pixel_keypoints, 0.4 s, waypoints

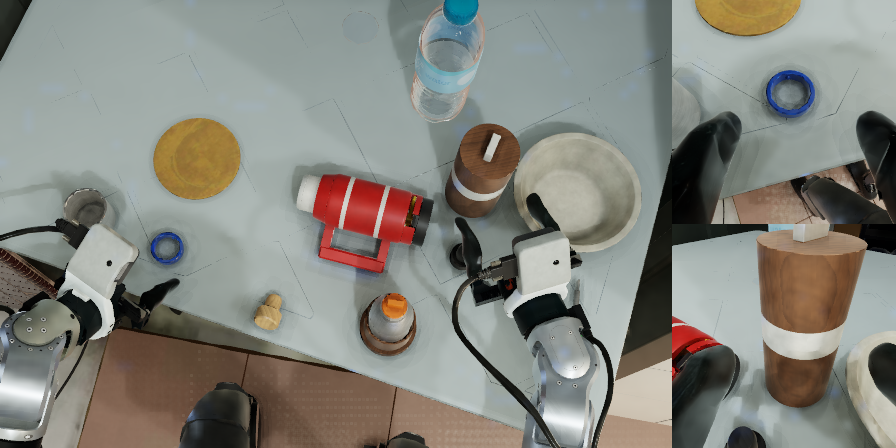R 168 -9 896, -28 -85 44, 96 -28 7, 66. L -204 44 922, 42 -38 82, 82 55 -17, 61. Camera 937, 0 -30 -95

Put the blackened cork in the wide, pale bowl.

R738670464633593500691535506 L233640500337591500282533500
